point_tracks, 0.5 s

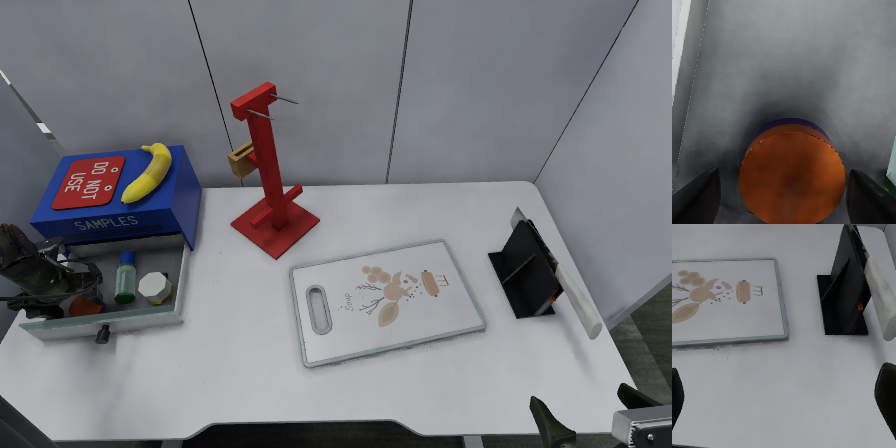R 291 210 435, -6 -32 94, 99 -13 2, 100. L -505 160 726, -1 58 82, 92 -31 23, 67. Camera 699, -2 -63 -78
0: (678.3, 508.8, 0.322)
1: (532.9, 408.9, 0.433)
2: (631.9, 394.5, 0.436)
10: (40.4, 277.3, 0.628)
11: (103.3, 297.4, 0.736)
12: (55.4, 313.5, 0.716)

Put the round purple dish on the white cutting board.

10: (47.9, 281.5, 0.640)
11: (108.6, 300.3, 0.749)
12: (61.5, 315.8, 0.729)
